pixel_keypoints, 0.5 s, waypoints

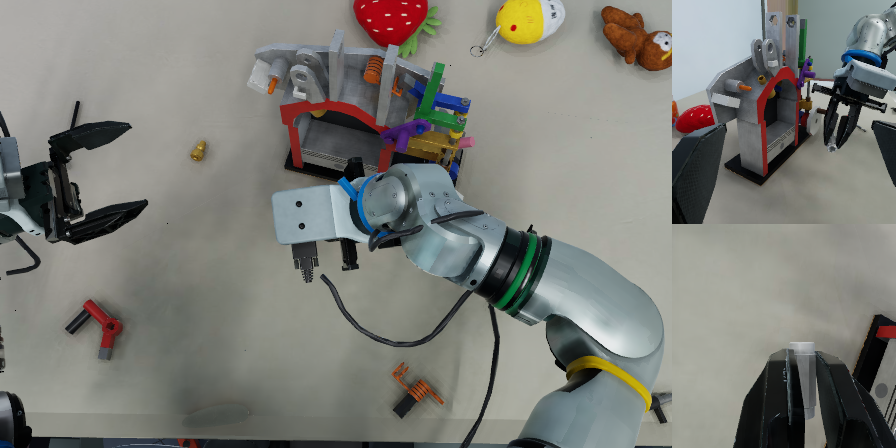R -17 -1 627, -48 13 87, -15 -99 6, 14. L -198 -54 538, 94 -34 0, 32 88 -35, 81. Camera 663, 0 -36 -93

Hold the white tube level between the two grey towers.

R554515395490447403489421381 L175479500304487499282347502
